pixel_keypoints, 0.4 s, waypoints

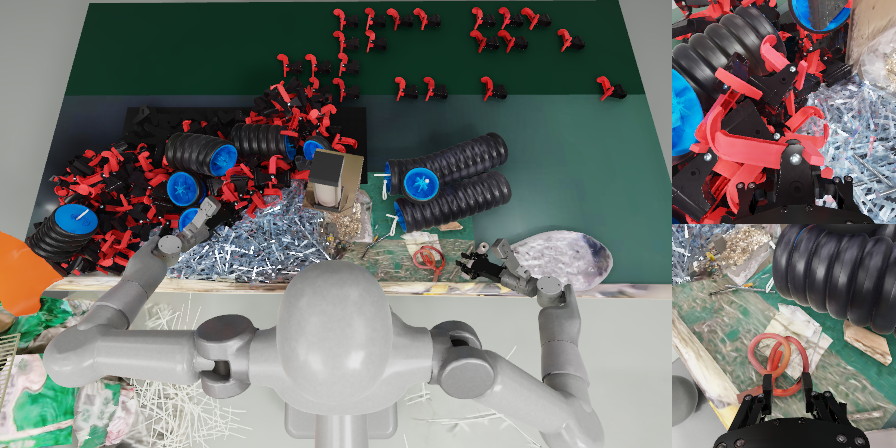R 405 115 1163, -67 -29 69, 65 -67 35, 27. L -329 -54 1187, 52 -52 68, 75 66 -7, 31. Camera 1281, -1 -30 -95

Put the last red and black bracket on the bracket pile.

R663575500621563498631544501 L376509528407486526398474525
